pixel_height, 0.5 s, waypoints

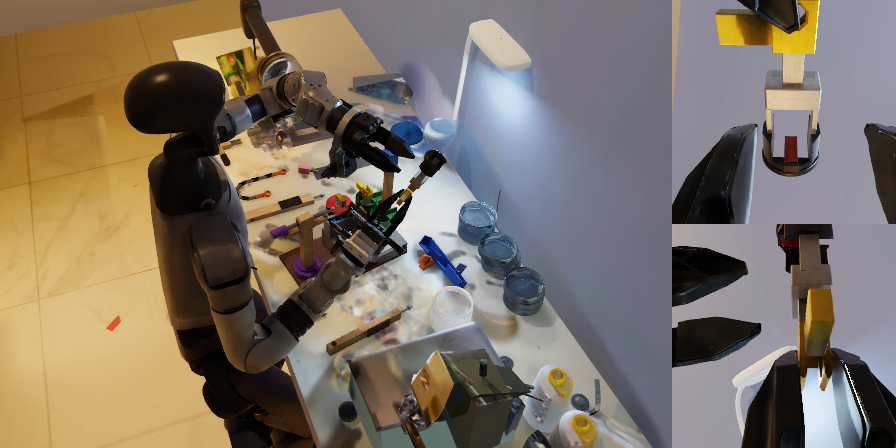R 109 757 730, 61 -69 39, 76 38 -53, 13. L 104 705 761, 82 21 -54, 51 19 84, 45. Camera 1028, 0 75 67, 100 0 0

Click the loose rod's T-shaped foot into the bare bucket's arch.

R404200273493502501487 L391153331494500502501
